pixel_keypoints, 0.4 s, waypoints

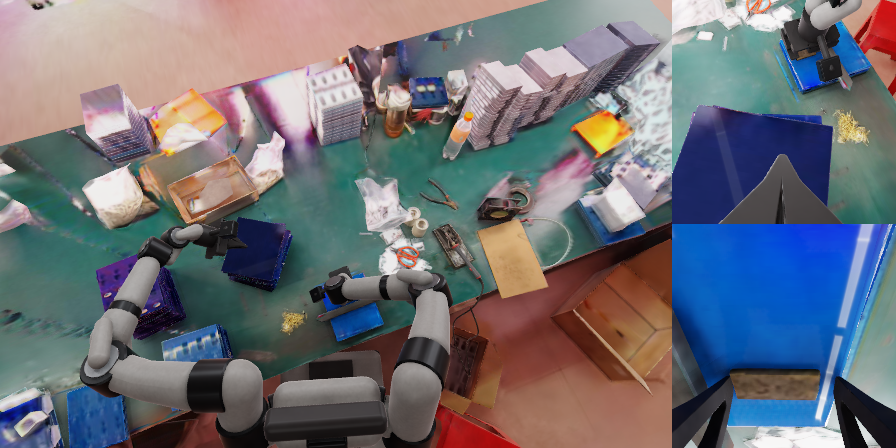R 39 218 1324, 21 31 93, -34 -87 36, 65. L -263 63 1106, 74 28 61, -3 92 -39, 0. Camera 1354, 0 -38 -92

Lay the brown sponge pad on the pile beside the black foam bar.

R505586498516615497506576499 L367517500
